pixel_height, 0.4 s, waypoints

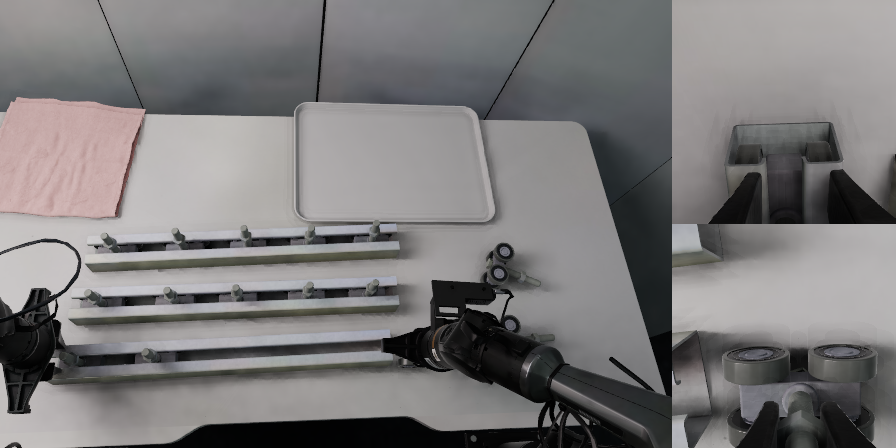R 211 783 154, 1 99 17, 100 -1 -4, 17. L -352 789 132, 0 100 0, -6 0 100, 29. Camera 843, 8 90 42, 100 -9 0

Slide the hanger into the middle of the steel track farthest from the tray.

R428346069499518500483 L055361048497500498501
